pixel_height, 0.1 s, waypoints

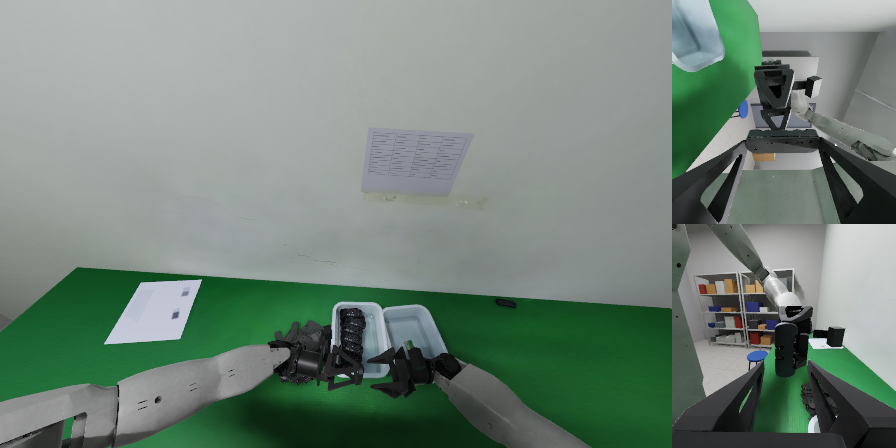R 110 682 199, -98 -15 -9, -9 1 100, 54. L 57 677 197, 98 0 -18, 0 -100 0, 85. Base. Camera 985, 1 65 76, 100 -2 0

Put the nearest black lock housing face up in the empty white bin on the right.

R369375302499500500501 L353373309500500500492 B499500500
